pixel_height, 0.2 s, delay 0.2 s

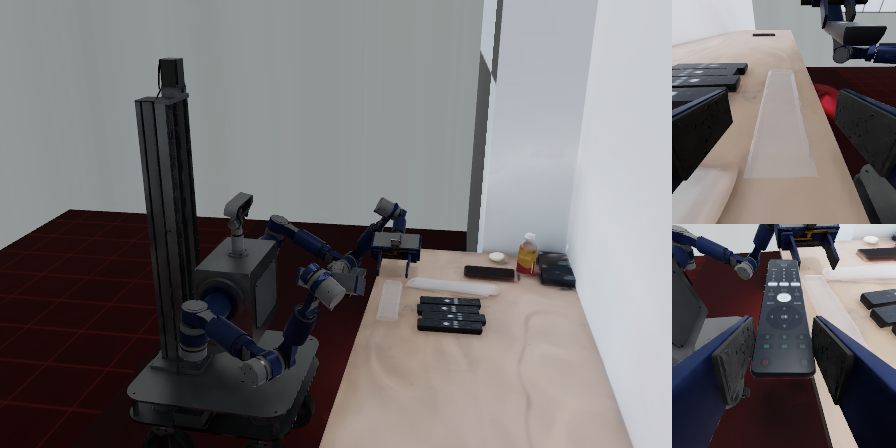R 23 749 1559, 27 50 82, 95 0 -31, 41. L 171 800 1773, -16 25 -96, -99 -1 17, 78. Base. Camera 856, 0 34 94, 100 0 0

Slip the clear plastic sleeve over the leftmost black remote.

R345287107500500500459 L393275045500500500499 B500500500
